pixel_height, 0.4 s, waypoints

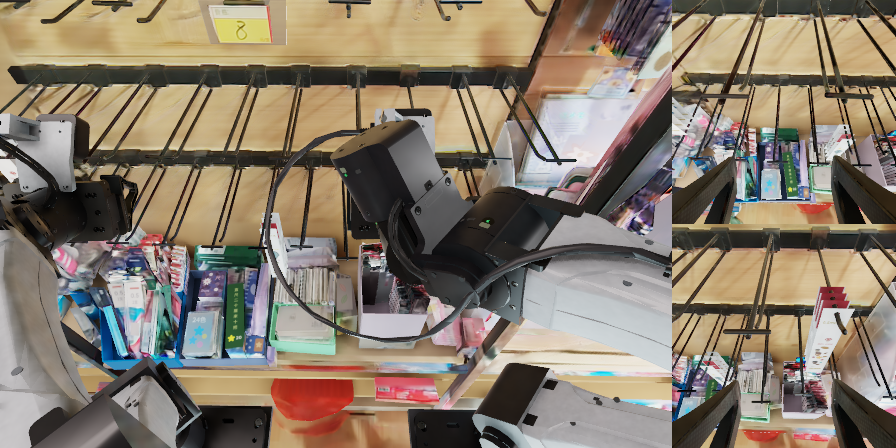R 63 360 338, -2 51 86, 100 -1 2, 62. L -296 365 338, -2 52 85, 100 0 2, 63. Camera 1051, -1 79 61, 100 1 0

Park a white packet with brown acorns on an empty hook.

R344252548505504499499 L111254557508503500499
